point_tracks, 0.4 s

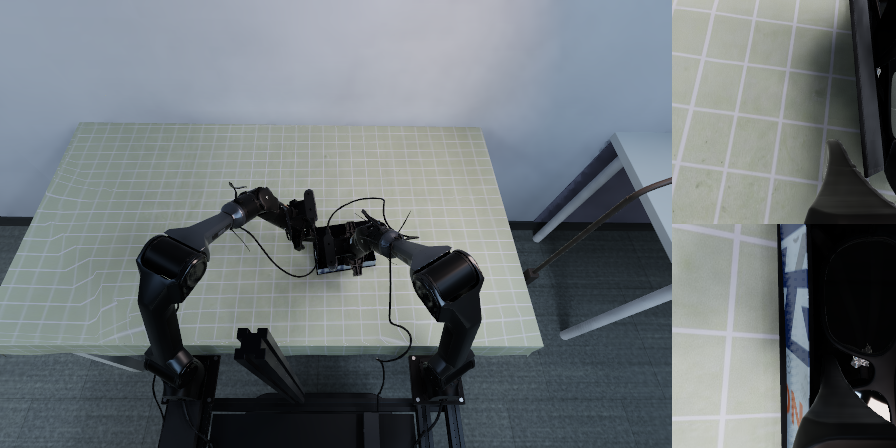R 29 84 1024, -23 26 94, -14 -96 23, 32. L -64 26 998, 53 35 77, 16 85 -50, 27. Camera 957, 2 -50 -87
0: (358.6, 244.8, 0.911)
1: (347.5, 262.7, 1.018)
2: (344.9, 244.5, 1.030)
10: (284.9, 217.4, 0.906)
11: (314.0, 240.8, 0.987)
12: (311.9, 226.0, 1.010)

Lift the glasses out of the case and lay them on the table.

0: (358.7, 245.2, 0.912)
1: (347.6, 262.2, 1.019)
2: (345.2, 245.9, 1.030)
10: (285.0, 217.4, 0.906)
11: (314.1, 241.0, 0.986)
12: (312.0, 225.9, 1.010)
